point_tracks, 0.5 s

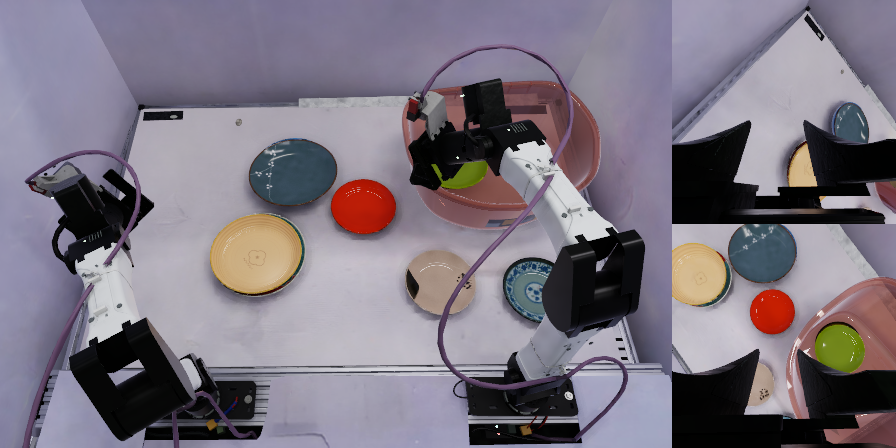R 169 -111 935, -61 -1 79, 59 -68 44, 58. L -420 -22 940, -32 -36 87, 72 -70 -2, 82. Camera 961, -3 -51 -86
0: (471.7, 162.8, 0.839)
1: (411.0, 180.8, 0.918)
2: (431.1, 156.0, 0.952)
10: (121.3, 236.0, 0.835)
11: (143.9, 195.2, 0.939)
12: (107.7, 230.7, 0.941)

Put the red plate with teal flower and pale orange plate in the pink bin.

0: (417.5, 202.9, 0.850)
1: (371.9, 226.1, 0.944)
2: (370.0, 182.5, 0.940)
10: (116.3, 234.7, 0.829)
11: (140.5, 193.5, 0.933)
12: (102.0, 228.0, 0.934)
